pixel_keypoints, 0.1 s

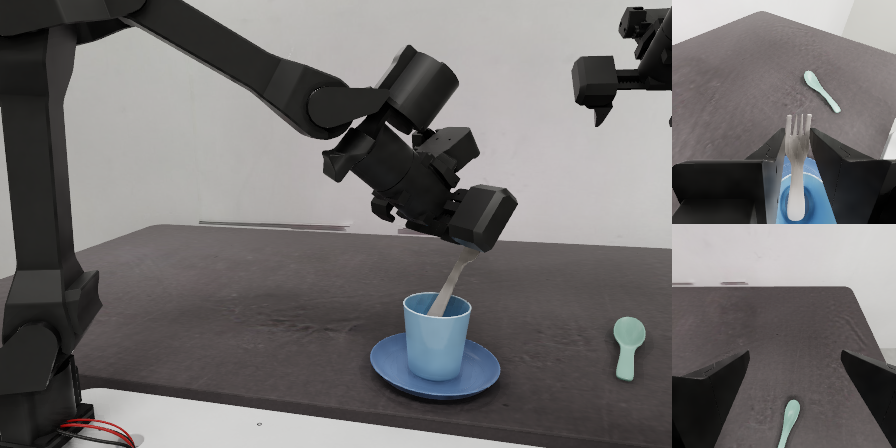R 394 -137 609, 16 45 88, 98 4 -20, 86. L 158 17 549, 70 51 50, 47 19 -86, 19. Camera 289, 0 -98 -21

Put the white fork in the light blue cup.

R842237500755344500843344500 L563463499637543510620535492
